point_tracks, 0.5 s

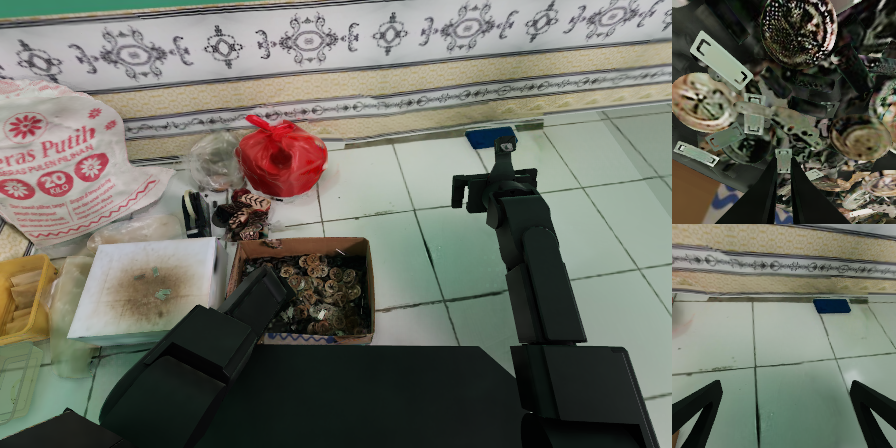R 302 -93 616, 10 -47 88, 99 -7 -15, 99. L -146 227 782, 8 59 80, 78 -54 32, 10. Base. Camera 835, 1 -50 -86
0: (505.5, 202.2, 0.511)
1: (452.0, 181.5, 0.625)
2: (513.2, 176.2, 0.608)
10: (268.0, 292.1, 0.686)
11: (284.9, 307.2, 0.787)
12: (275.4, 314.3, 0.778)
base: (0.000, 0.000, 0.000)

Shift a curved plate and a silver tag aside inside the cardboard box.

0: (505.5, 202.3, 0.511)
1: (452.0, 181.6, 0.625)
2: (513.1, 176.3, 0.608)
10: (267.0, 287.7, 0.679)
11: (284.7, 304.0, 0.778)
12: (275.8, 311.0, 0.770)
